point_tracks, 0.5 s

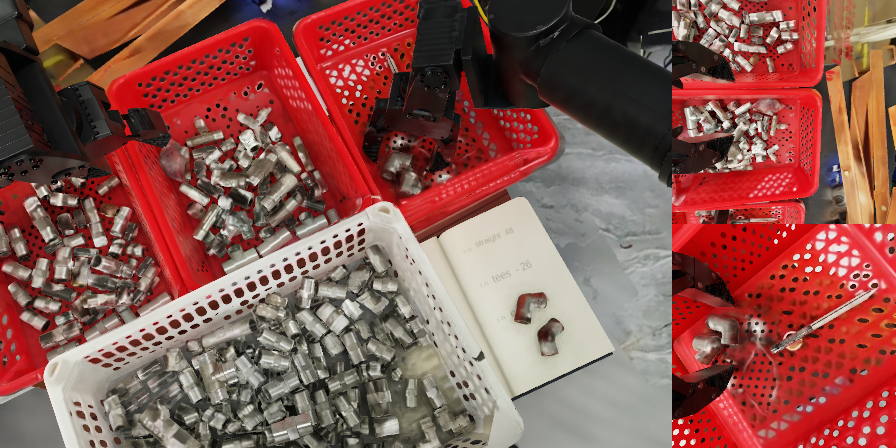R 95 -90 863, -5 38 92, 98 19 -3, 45. L -228 -82 687, 7 1 100, 89 -44 -6, 31. Camera 806, 0 -33 -94
0: (418.1, 113.5, 0.753)
1: (380.9, 156.0, 0.864)
2: (426.2, 164.7, 0.862)
10: (79.5, 133.8, 0.567)
11: (152.0, 140.0, 0.686)
12: (112.0, 160.6, 0.689)

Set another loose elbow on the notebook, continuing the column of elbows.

0: (417.9, 113.0, 0.753)
1: (396.5, 159.0, 0.864)
2: (410.5, 161.7, 0.863)
10: (79.1, 133.6, 0.567)
11: (151.9, 139.8, 0.685)
12: (111.4, 160.7, 0.689)
